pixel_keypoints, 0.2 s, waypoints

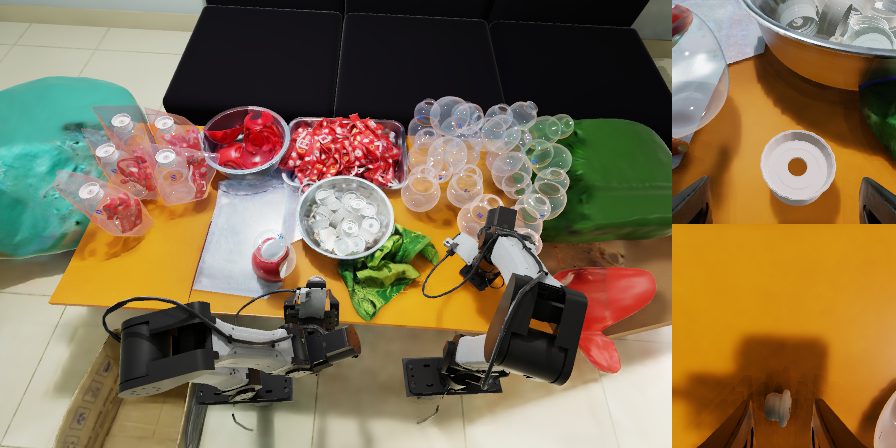R 352 131 930, 15 38 91, 75 -65 15, 29. L -55 165 878, -2 -55 83, 100 1 3, 74. Camera 889, 1 -51 -86

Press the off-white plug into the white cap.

R650558504634587503645571502 L475666500495605500458605500
